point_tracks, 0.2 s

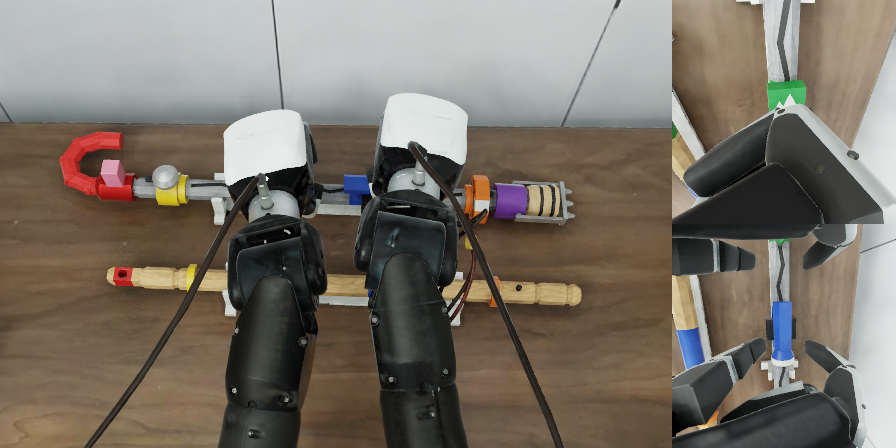R 47 -58 879, -12 35 93, 5 -93 35, 37, tips -6 128 181, -7 183 178, -16 124 109, -30 128 112, -51 130 118. L -28 -49 895, 34 31 89, 5 -95 32, 44, tips 49 129 169, 46 192 164, 39 129 100, 54 130 101, 76 130 103. Camera 844, 0 -46 -89
0: (399.6, 121.0, 0.767)
1: (378.2, 195.6, 0.869)
2: (379.7, 148.5, 0.889)
3: (-0.006, 0.128, 0.181)
4: (-0.007, 0.183, 0.178)
5: (-0.016, 0.124, 0.109)
6: (-0.030, 0.128, 0.112)
7: (-0.051, 0.130, 0.118)
10: (266.5, 136.6, 0.789)
11: (312.5, 154.6, 0.905)
12: (309.4, 207.2, 0.885)
13: (0.049, 0.129, 0.169)
14: (0.046, 0.192, 0.164)
15: (0.039, 0.129, 0.100)
16: (0.054, 0.130, 0.101)
17: (0.076, 0.130, 0.103)

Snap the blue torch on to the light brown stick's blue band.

0: (399.4, 120.7, 0.767)
1: (378.0, 195.2, 0.869)
2: (379.5, 148.3, 0.889)
3: (-0.005, 0.128, 0.181)
10: (270.9, 136.6, 0.794)
11: (315.6, 155.7, 0.911)
12: (312.6, 207.5, 0.890)
13: (0.049, 0.130, 0.169)
14: (0.046, 0.191, 0.164)
